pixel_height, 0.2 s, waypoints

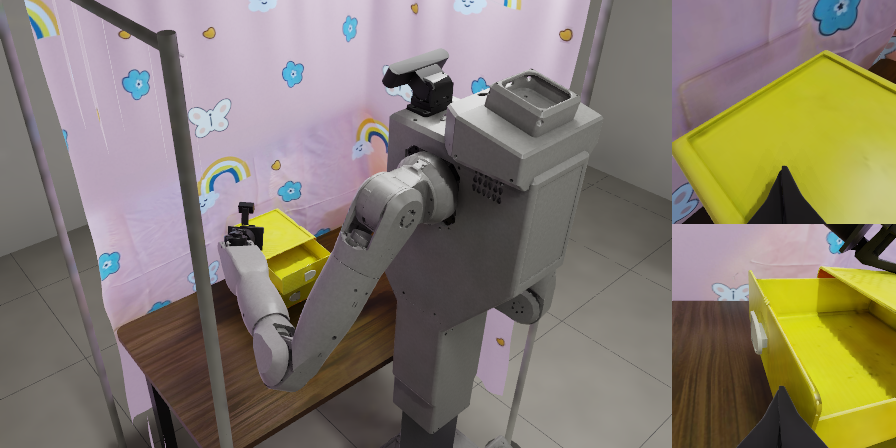R -18 1199 1539, -93 14 -35, -37 -13 92, 0. L -253 1146 1628, 9 42 90, 99 1 -10, 0. Camera 1379, 0 56 83, 100 0 0

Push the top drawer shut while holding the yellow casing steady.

R323261180500501500500 L252233233
